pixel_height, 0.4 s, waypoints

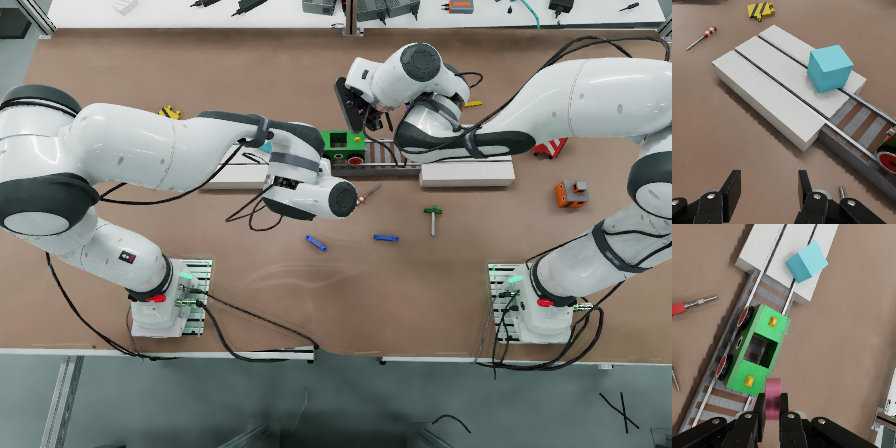R 43 854 636, -26 89 37, -36 -44 82, 14. L -151 966 467, -44 78 44, 72 1 70, 50. Camera 1157, -2 93 36, 100 2 0

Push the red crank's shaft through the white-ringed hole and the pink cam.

R342120231458538482486 L334205107503495502499
